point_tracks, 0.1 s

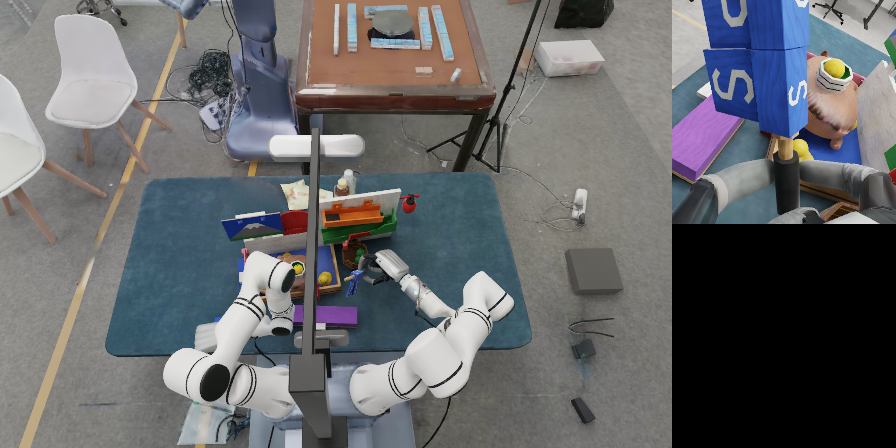R 80 154 1234, -87 35 35, -31 -94 16, 15, tips 3 99 117, -12 115 149, -15 79 83, -30 81 74, -49 81 77. L -368 343 1235, -7 5 100, -99 14 -8, 63, tips 8 82 134, 26 137 148, 27 71 84, 38 80 72, 51 86 60. Camera 1290, 0 -52 -85
0: (397.2, 261.4, 1.192)
1: (363.5, 278.8, 1.231)
2: (359.9, 268.1, 1.236)
3: (0.003, 0.099, 0.117)
4: (-0.012, 0.115, 0.149)
5: (-0.015, 0.079, 0.083)
6: (-0.030, 0.081, 0.074)
7: (-0.049, 0.081, 0.077)
10: (209.0, 343.2, 1.116)
11: (205.0, 335.7, 1.232)
12: (231.8, 331.5, 1.238)
13: (0.008, 0.082, 0.134)
14: (0.026, 0.137, 0.148)
15: (0.027, 0.071, 0.084)
16: (0.038, 0.080, 0.072)
17: (0.051, 0.086, 0.060)

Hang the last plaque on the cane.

0: (397.2, 261.4, 1.192)
1: (362.7, 276.5, 1.232)
2: (360.6, 270.4, 1.235)
4: (-0.012, 0.114, 0.148)
10: (209.2, 341.7, 1.121)
11: (203.9, 334.5, 1.236)
12: (233.0, 330.0, 1.244)
13: (0.008, 0.083, 0.133)
14: (0.026, 0.136, 0.148)
